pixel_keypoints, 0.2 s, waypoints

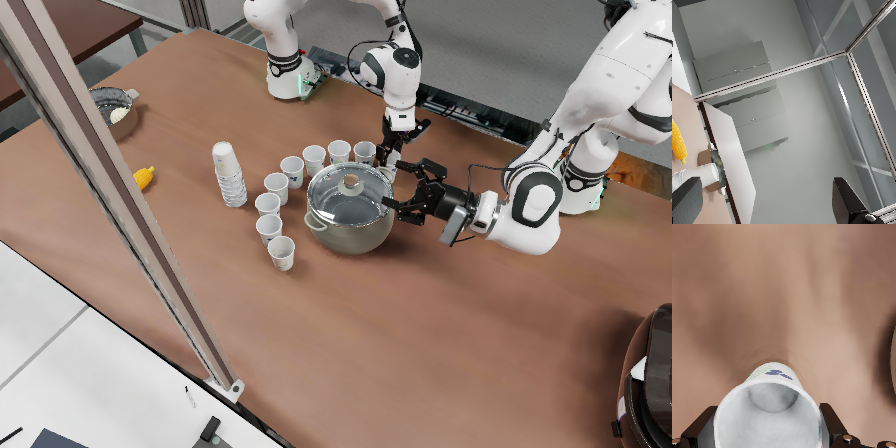R 169 -204 1429, -1 60 80, -64 61 -47, 72. L 110 -90 964, -94 -34 5, 25 -76 -61, 89. Camera 1090, -1 -61 -80

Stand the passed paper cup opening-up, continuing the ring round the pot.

R557358503563389505543417500 L605466500561403498544469502
